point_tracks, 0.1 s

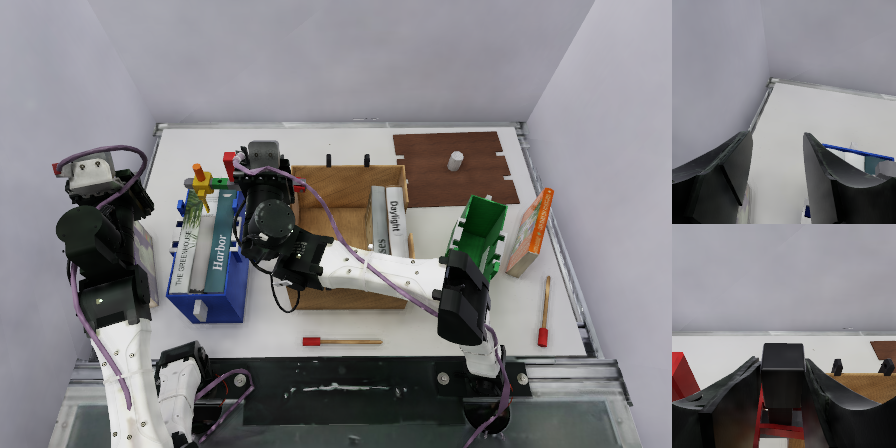R -113 -117 726, 1 -92 40, 100 1 0, 26. L -375 -80 714, -26 -85 47, 97 -22 14, 41. Camera 944, 0 -51 -86
0: (267.7, 219.9, 0.678)
1: (259.7, 158.3, 0.726)
2: (285.5, 158.5, 0.726)
10: (122.8, 237.0, 0.658)
11: (139.7, 174.6, 0.718)
12: (103.7, 181.5, 0.710)

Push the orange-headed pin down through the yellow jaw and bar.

0: (248.7, 230.9, 0.681)
1: (248.9, 169.2, 0.730)
2: (260.0, 169.0, 0.730)
10: (113.4, 239.0, 0.652)
11: (121.5, 174.6, 0.707)
12: (84.6, 185.0, 0.695)
